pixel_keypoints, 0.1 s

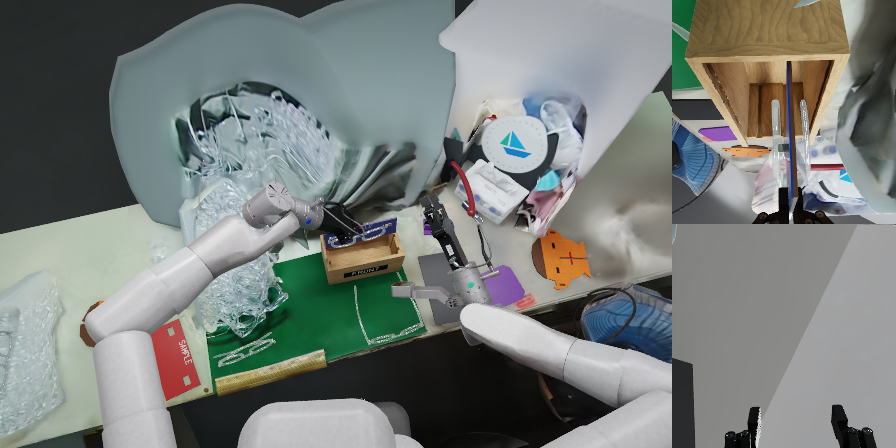R 183 -40 913, -41 -91 7, -41 12 -90, 58. L 50 8 1060, 70 17 70, -21 -88 43, 3. Camera 1133, -1 -44 -90

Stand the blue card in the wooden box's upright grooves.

R620554500 L484492503521502501523511504
